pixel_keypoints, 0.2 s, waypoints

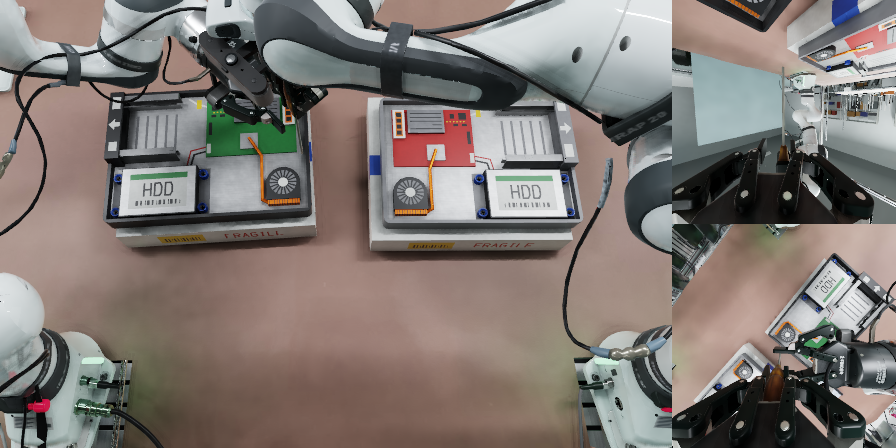R -64 -186 818, 2 37 93, -70 -66 27, 24. L -72 -172 842, 70 68 -23, 72 -65 24, 40. Camera 1042, 0 -35 -94

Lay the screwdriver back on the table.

R450239493462324498453312490 L406271511467324513442356514
